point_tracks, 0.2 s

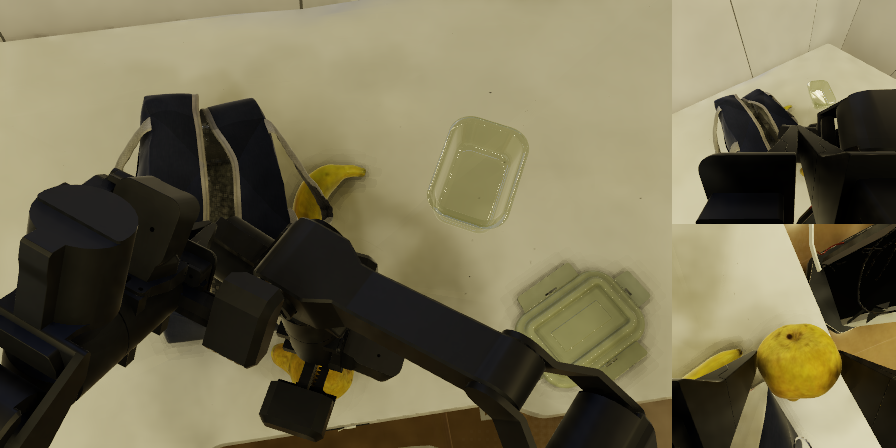R -10 144 872, 8 45 89, -31 86 -40, 68. L -103 8 649, 37 -40 84, 89 42 -19, 0. Camera 923, 0 -42 -91
0: (315.0, 322.1, 0.765)
1: (339.8, 323.2, 0.890)
2: (313.2, 400.9, 0.855)
10: (113.1, 309.3, 0.548)
11: (215.2, 239.8, 0.647)
12: (193.2, 229.0, 0.651)

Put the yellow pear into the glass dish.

0: (324.5, 294.8, 0.732)
1: (345.4, 301.9, 0.855)
2: (328.0, 373.9, 0.824)
10: (113.0, 309.3, 0.548)
11: (215.2, 239.8, 0.647)
12: (193.1, 229.0, 0.651)
